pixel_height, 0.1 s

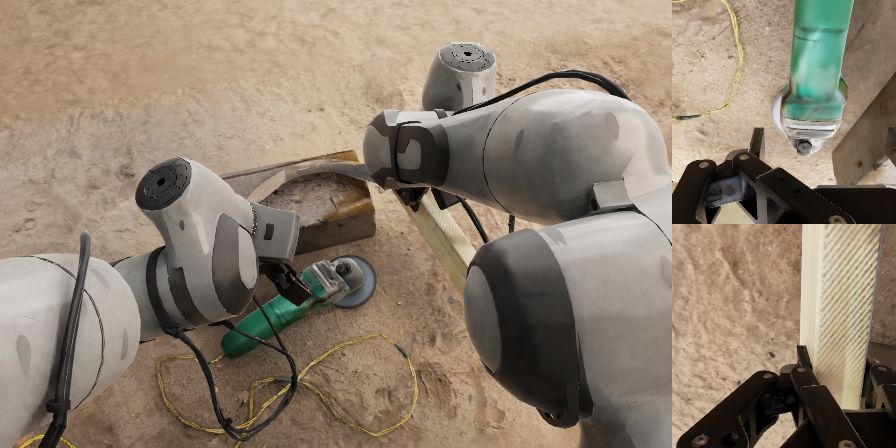R 152 831 570, -3 100 4, -89 -1 -46, 31. L -71 806 412, 32 93 16, -57 5 82, 86. Camera 963, 0 85 53, 100 0 0

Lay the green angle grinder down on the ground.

R422199134501500500469 L293274153503502505501
